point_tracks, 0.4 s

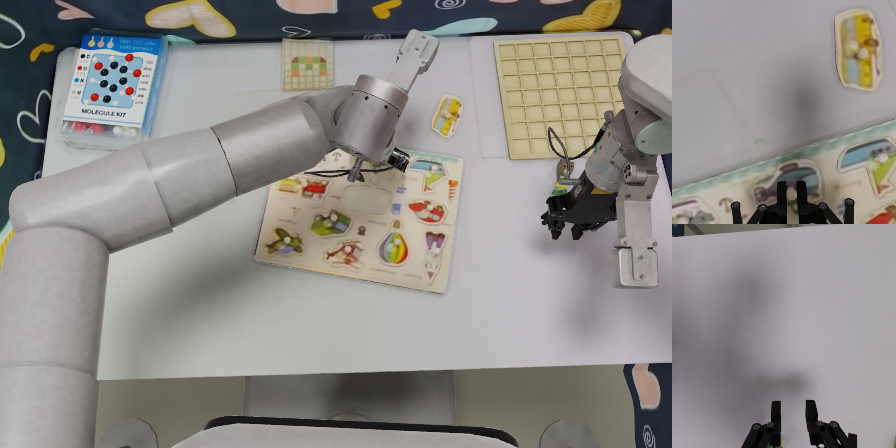R 321 7 781, 0 50 86, -100 -3 2, 21. L 67 -105 866, 12 2 99, 90 42 -12, 9. Camera 839, -1 -28 -96
0: (603.4, 179.9, 0.677)
1: (582.9, 229.7, 0.781)
2: (552.8, 228.9, 0.781)
10: (375.0, 142.8, 0.746)
11: (387.8, 159.6, 0.864)
12: (370.9, 152.1, 0.867)

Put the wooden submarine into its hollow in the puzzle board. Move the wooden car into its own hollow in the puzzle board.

0: (603.3, 179.8, 0.677)
1: (583.4, 229.7, 0.781)
2: (552.2, 228.8, 0.781)
10: (374.8, 150.3, 0.752)
11: (387.0, 165.1, 0.869)
12: (372.1, 158.4, 0.872)
